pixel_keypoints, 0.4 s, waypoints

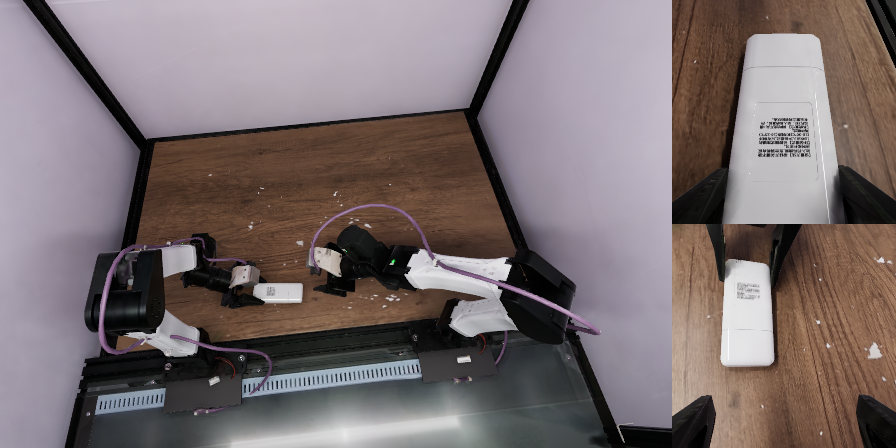R -39 120 863, -72 20 66, 5 -94 34, 75. L -201 181 931, 80 35 49, 1 80 -59, 53. Camera 921, -2 -48 -88

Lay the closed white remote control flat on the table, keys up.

R534545531493579528491517496 L388547505434559517433547494
